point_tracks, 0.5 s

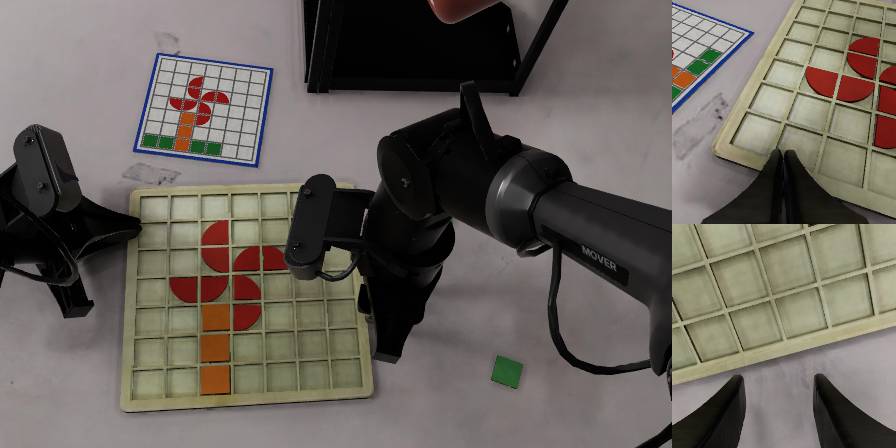R 42 62 723, -15 43 89, 18 -87 45, 38. L -197 5 751, 70 -1 71, 40 83 -39, 0. Camera 702, 10 -45 -89
0: (414.0, 237.5, 0.616)
1: (377.5, 322.9, 0.710)
2: (387.5, 264.4, 0.736)
10: (-4.3, 230.5, 0.666)
11: (128.1, 237.9, 0.747)
12: (121.7, 220.1, 0.755)

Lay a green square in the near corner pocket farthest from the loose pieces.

0: (514.9, 203.5, 0.633)
1: (454.6, 281.5, 0.731)
2: (470.5, 226.6, 0.755)
10: (-6.7, 248.2, 0.676)
11: (119.3, 261.2, 0.762)
12: (113.1, 243.8, 0.770)
